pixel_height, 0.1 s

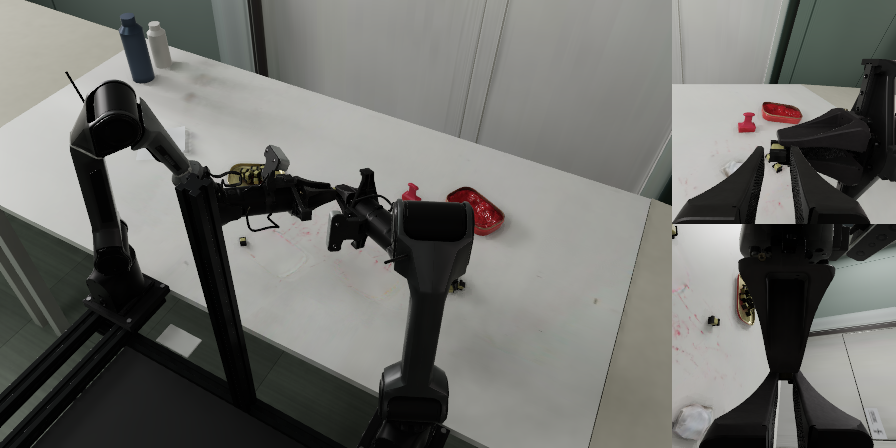R 15 769 816, -51 18 84, 8 -96 26, 12. L -15 768 819, 92 17 34, 37 -24 -90, 21. Camera 925, 0 72 69, 100 0 0

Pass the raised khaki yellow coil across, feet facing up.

R342193156500500500494 L327192158500500500484
